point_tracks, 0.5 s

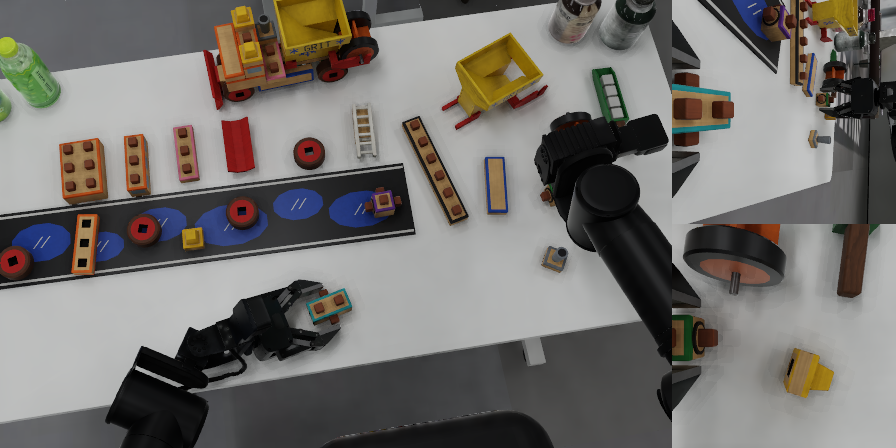R 360 -53 1165, 17 25 95, 27 92 -29, 44. L -16 130 1112, 87 -24 43, 39 88 -28, 63. Camera 1113, 0 -31 -95
0: (571.1, 166.0, 1.050)
1: (553.7, 172.5, 1.174)
2: (568.2, 209.0, 1.155)
10: (253.0, 333.5, 1.060)
11: (335.7, 334.3, 1.100)
12: (315.0, 284.7, 1.123)

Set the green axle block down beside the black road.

0: (569.7, 166.5, 1.052)
1: (552.1, 172.7, 1.176)
2: (566.9, 209.6, 1.157)
10: (239.8, 337.9, 1.051)
11: (323.8, 338.5, 1.090)
12: (303.0, 288.0, 1.113)
